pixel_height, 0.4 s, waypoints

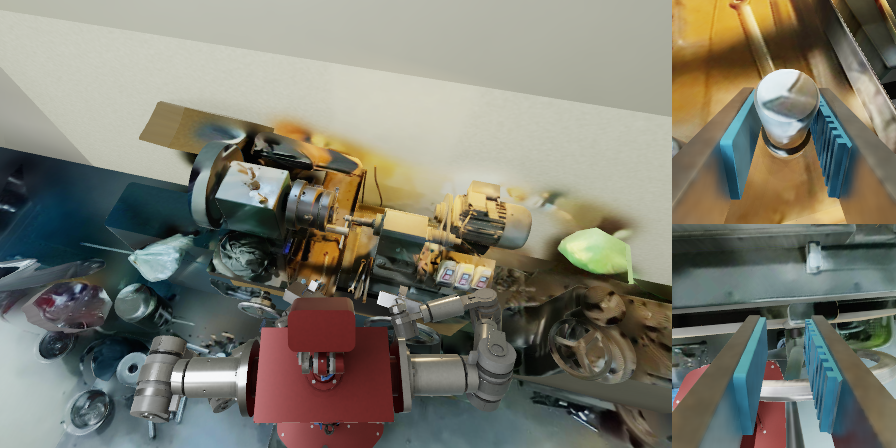R 244 1326 404, 21 91 36, 94 -9 -33, 20. L -65 1380 481, 35 67 65, 88 0 -48, 27. Camera 1406, 0 88 48, 100 0 0

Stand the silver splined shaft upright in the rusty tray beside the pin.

R401300080500500500499 L319285025500500501518
